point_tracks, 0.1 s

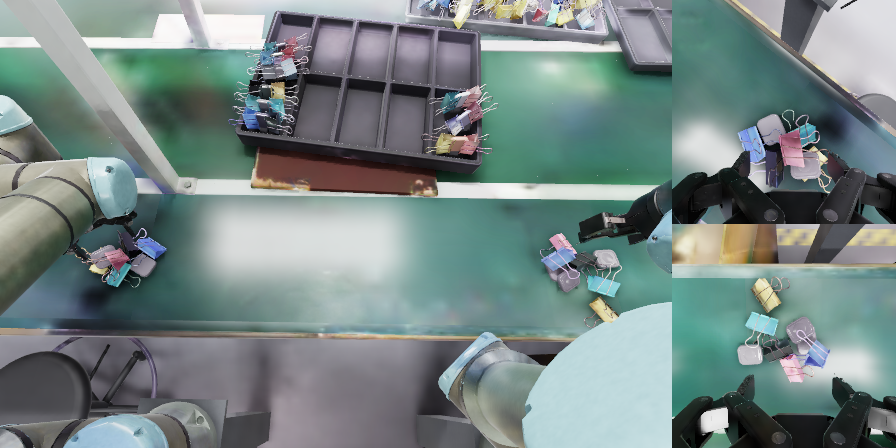R 502 27 707, 1 32 95, -100 -1 1, 88. L -446 41 745, 2 58 81, -81 49 -33, 87. Camera 777, 0 -43 -90
0: (655.5, 216.7, 0.593)
1: (633.6, 238.6, 0.707)
2: (575.6, 238.1, 0.708)
10: (73.4, 207.0, 0.647)
11: (81.0, 258.9, 0.727)
12: (135.8, 231.1, 0.762)

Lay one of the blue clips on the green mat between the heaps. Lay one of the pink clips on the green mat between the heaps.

0: (655.2, 216.7, 0.594)
1: (633.4, 238.6, 0.707)
2: (575.3, 238.2, 0.708)
10: (78.5, 209.7, 0.653)
11: (84.2, 266.6, 0.722)
12: (137.1, 234.9, 0.769)
